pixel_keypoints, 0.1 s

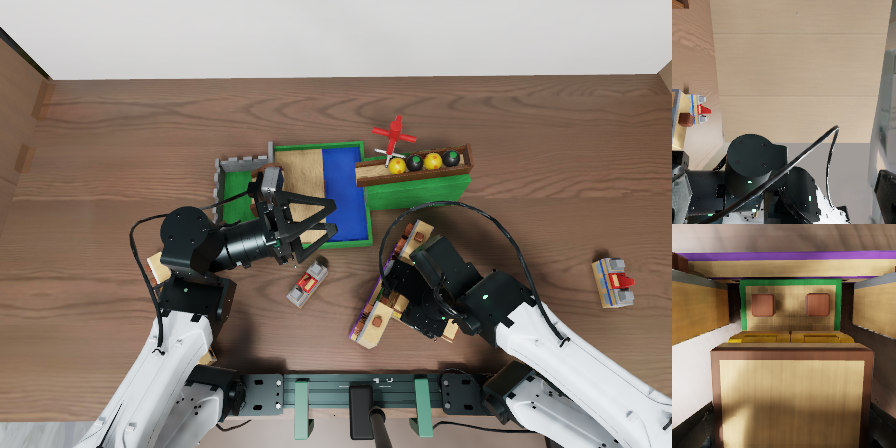R 149 149 709, -23 22 95, 48 -82 31, 63. L -11 -7 536, 96 -27 8, -3 -35 -94, 89. Camera 806, -2 -34 -94

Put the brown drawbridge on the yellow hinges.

R609617519571644519586596513 L411528500490469495494513504
